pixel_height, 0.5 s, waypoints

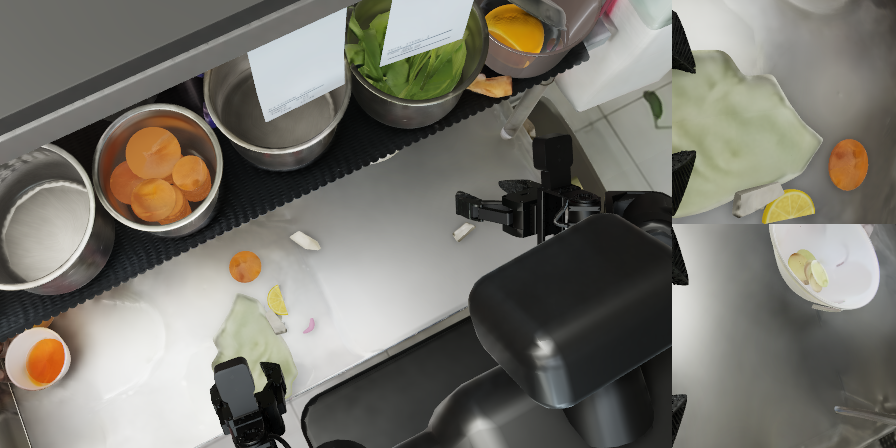R 232 1186 345, -42 78 47, 90 30 30, 79. L -150 1254 52, -21 83 52, 94 2 34, 56. Camera 1273, 0 97 24, 100 0 0

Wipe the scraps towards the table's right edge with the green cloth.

R498207081506477487501 L292354012492499495496
